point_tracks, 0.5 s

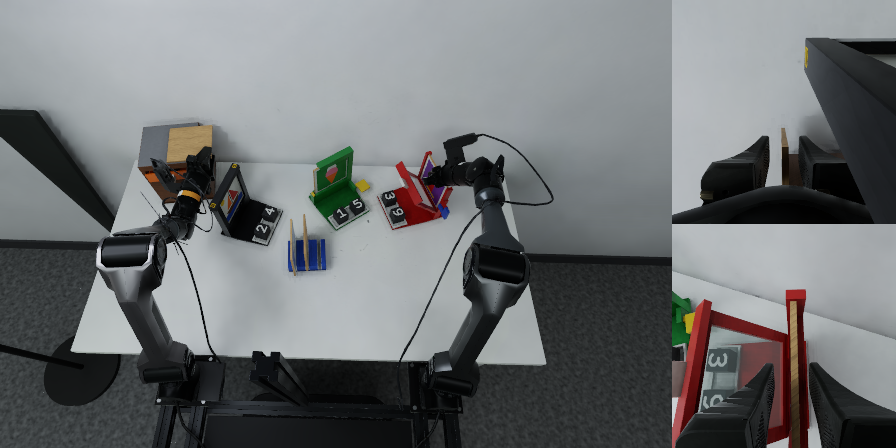R 278 -138 1042, -22 -14 97, 94 -28 18, 27. L -342 -185 1013, 16 -86 49, -2 49 87, 24. Camera 1001, 1 -47 -88
0: (460.8, 174.1, 0.926)
1: (429.4, 176.0, 1.038)
2: (444.9, 171.5, 1.046)
10: (192.5, 191.6, 0.955)
11: (210.0, 160.0, 1.032)
12: (205.5, 149.4, 0.994)

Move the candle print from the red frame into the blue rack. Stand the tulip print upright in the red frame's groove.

0: (460.9, 173.0, 0.925)
1: (434.5, 172.9, 1.039)
2: (441.1, 171.0, 1.043)
10: (192.6, 191.4, 0.955)
11: (209.7, 159.5, 1.031)
12: (205.1, 149.0, 0.993)
